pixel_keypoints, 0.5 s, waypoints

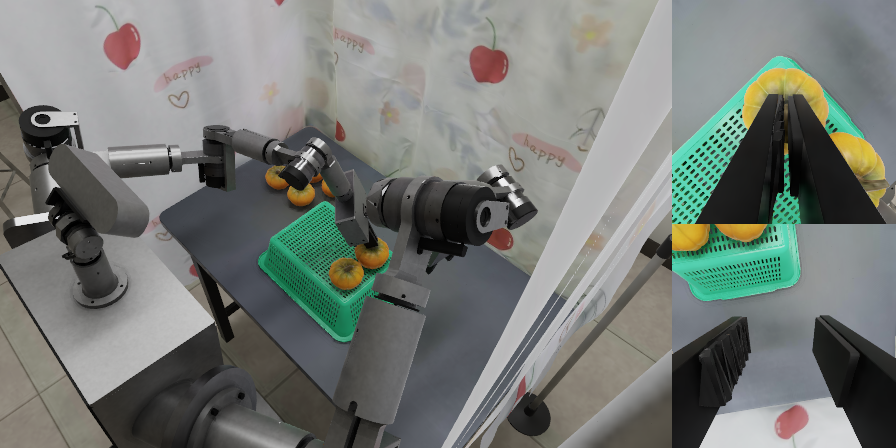R 213 74 1025, -11 50 86, 82 -45 37, 47. L 80 38 1128, 38 60 70, 0 76 -65, 3. Camera 1065, 0 -65 -76

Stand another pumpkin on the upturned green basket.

R619512500590563501611543499 L516477503534538494533513510
